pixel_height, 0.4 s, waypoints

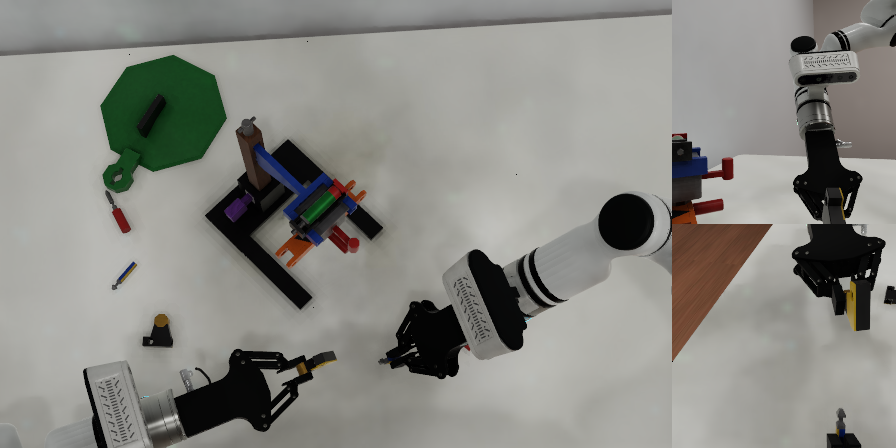R 72 959 134, -63 73 -26, -34 5 94, 5. L -40 912 113, 91 14 39, 38 6 -92, 12. Camera 1038, 0 96 29, 100 0 0

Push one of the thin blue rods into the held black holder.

R372356089500496517495 L299371126500500500488
